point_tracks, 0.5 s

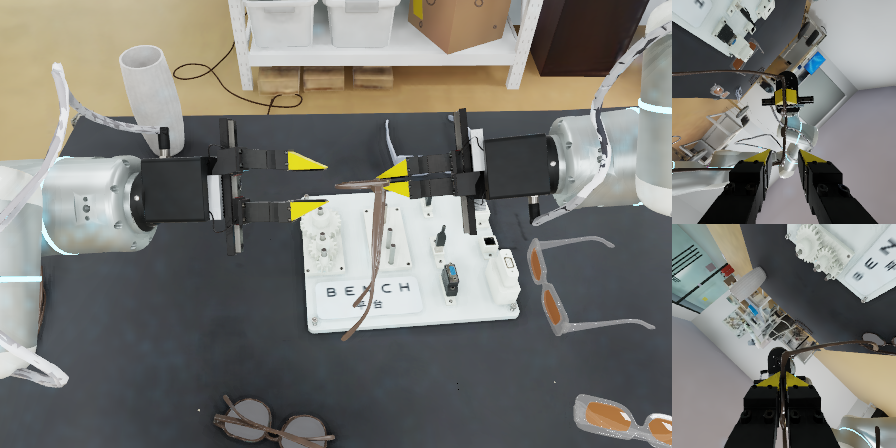R 58 -48 615, -99 9 13, 10 99 5, 3. L -22 -38 546, 99 -2 -14, -4 -99 -12, 29. Camera 685, 0 -65 -76
0: (499.7, 169.0, 0.599)
1: (387.1, 170.0, 0.614)
2: (389.2, 191.1, 0.615)
10: (196.7, 188.5, 0.563)
11: (312.5, 159.6, 0.543)
12: (314.6, 209.9, 0.549)

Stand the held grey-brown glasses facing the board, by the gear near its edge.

0: (471.0, 131.2, 0.610)
1: (364.2, 158.8, 0.618)
2: (369.4, 173.7, 0.628)
10: (94.7, 158.4, 0.538)
11: (225.9, 158.2, 0.552)
12: (211.2, 217.0, 0.580)
